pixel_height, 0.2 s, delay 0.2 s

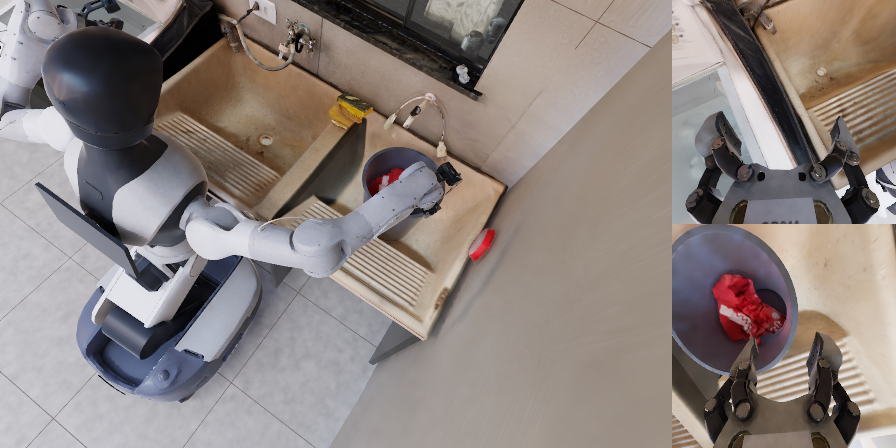R 395 999 586, 37 87 31, 54 7 -84, 70. L -570 911 1081, 68 59 43, 53 1 -85, 126. Camera 1353, 10 89 44, 99 -11 0

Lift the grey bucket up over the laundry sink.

R426205340498507503499
